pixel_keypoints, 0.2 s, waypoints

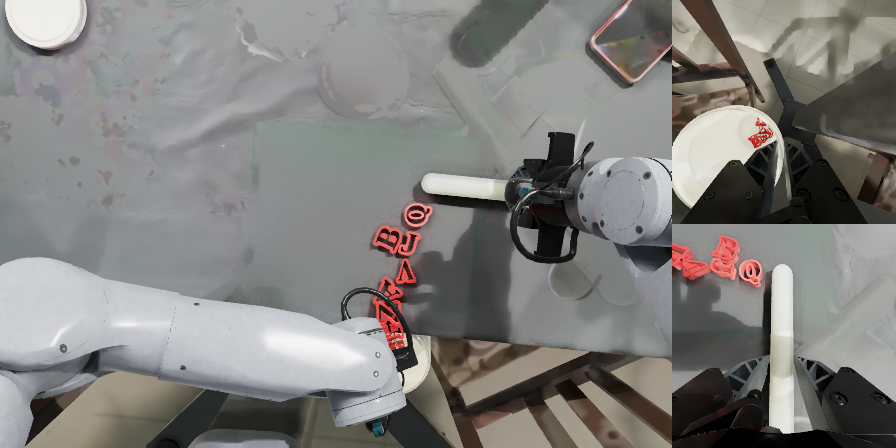R 225 -41 782, -27 -11 96, 9 -99 -9, 26. L 40 205 882, 9 22 97, -95 30 2, 5. Camera 819, -5 9 -99

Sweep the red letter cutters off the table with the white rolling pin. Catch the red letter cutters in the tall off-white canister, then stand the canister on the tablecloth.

R716475504658475502659452505 L524714500522716500534710500
